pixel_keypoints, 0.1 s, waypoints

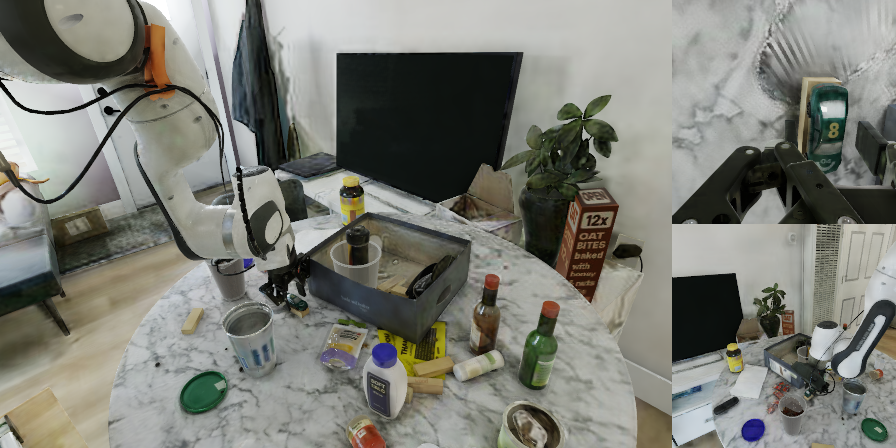R -100 180 875, 17 81 56, 63 -53 57, 48. Camera 590, -7 -88 -47

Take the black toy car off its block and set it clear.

R446556500457615517462607485
